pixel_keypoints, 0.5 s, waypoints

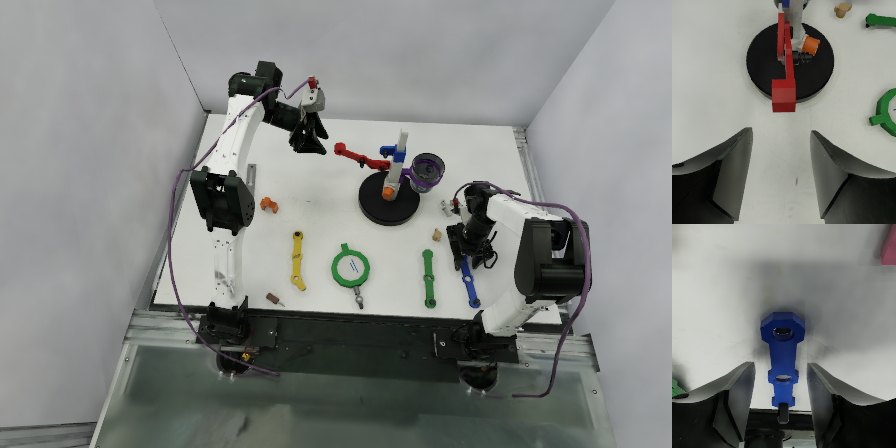R 367 111 970, 1 54 84, 100 -8 3, 44. L -32 -211 884, 90 24 36, -4 88 -47, 47. Camera 930, 0 -47 -88

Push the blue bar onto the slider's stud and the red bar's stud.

R643529508618561507637558507 L443354500487391502488365498
